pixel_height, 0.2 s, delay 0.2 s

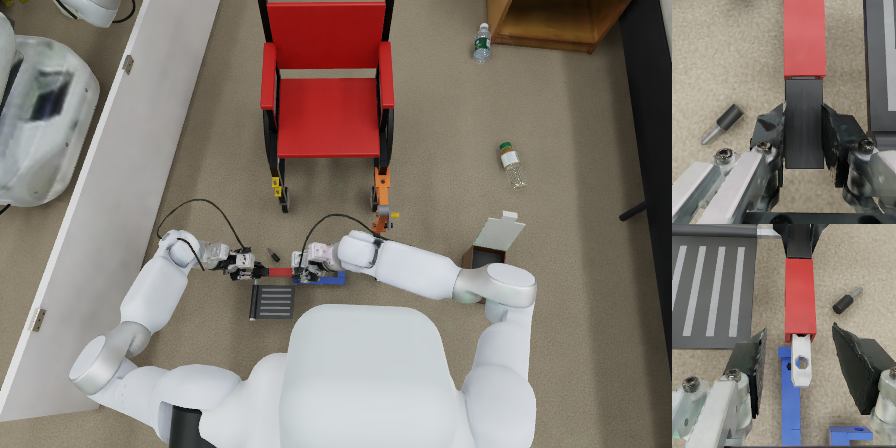R -122 1280 329, -60 80 4, 3 -3 100, 41. L -219 1333 338, 63 78 -1, -4 2 -100, 22. Camera 1440, 0 94 35, 100 0 0

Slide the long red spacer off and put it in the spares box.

R287271137501500499501 L264272107500500500478
